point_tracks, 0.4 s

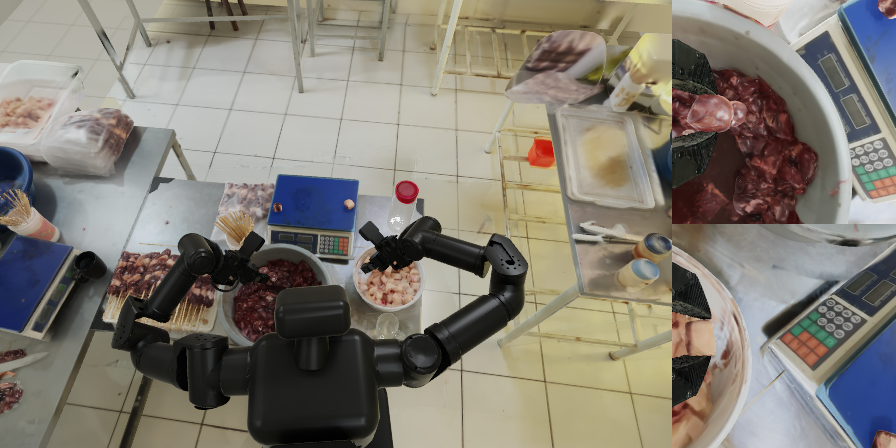R 114 140 1435, -30 23 93, 68 -63 37, 31. L -255 171 1395, 26 18 95, 78 54 -32, 31. Camera 1427, -1 -51 -86
0: (381.7, 258.3, 1.324)
1: (363.5, 268.1, 1.426)
2: (372.8, 258.6, 1.445)
10: (245.8, 271.1, 1.281)
11: (267.6, 277.9, 1.387)
12: (257.0, 269.3, 1.403)

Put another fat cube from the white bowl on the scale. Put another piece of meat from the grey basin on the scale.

0: (361.1, 231.0, 1.346)
1: (343.7, 244.2, 1.444)
2: (351.0, 234.0, 1.465)
10: (268.3, 239.1, 1.310)
11: (286.0, 244.4, 1.422)
12: (274.1, 239.3, 1.433)
